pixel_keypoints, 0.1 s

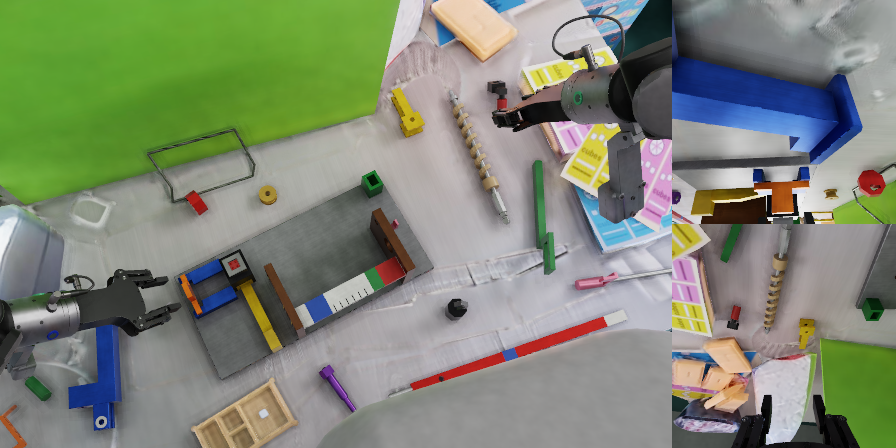R 230 -148 778, -24 -14 96, -88 44 -16, 38. L -244 101 862, 63 -8 77, -46 -84 29, 37. Camera 928, 0 -34 -94

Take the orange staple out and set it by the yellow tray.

R736320500698313500659342499 L258631513328580512343636511
